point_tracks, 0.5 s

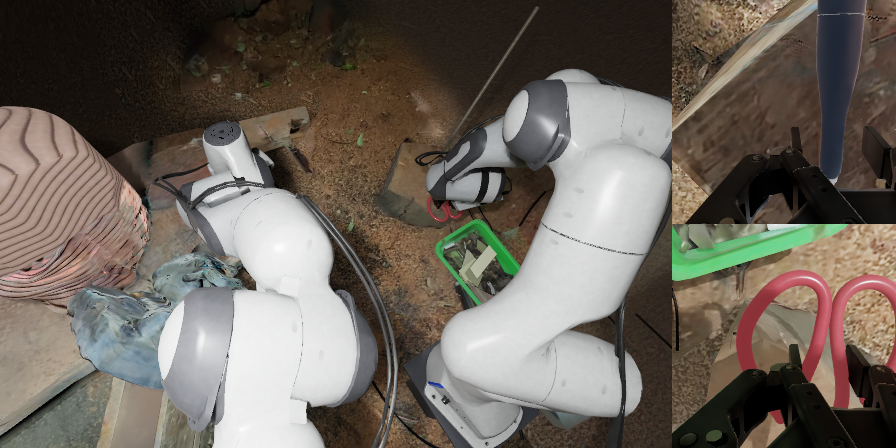R 356 -67 1124, -3 42 91, -96 23 -13, 37. L -243 -30 942, -9 41 91, -100 -2 -9, 49. Camera 1186, 0 -44 -90
0: (456.5, 184.6, 1.015)
1: (451.8, 201.8, 1.128)
2: (435.8, 205.6, 1.120)
10: (241.4, 191.7, 0.833)
11: (235.4, 212.8, 0.939)
12: (260.9, 213.4, 0.945)

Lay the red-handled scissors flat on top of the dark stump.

0: (436.7, 161.3, 1.039)
1: (430.0, 182.0, 1.148)
2: (424.1, 182.8, 1.147)
10: (241.3, 191.6, 0.833)
11: (235.3, 212.5, 0.939)
12: (261.0, 213.1, 0.946)
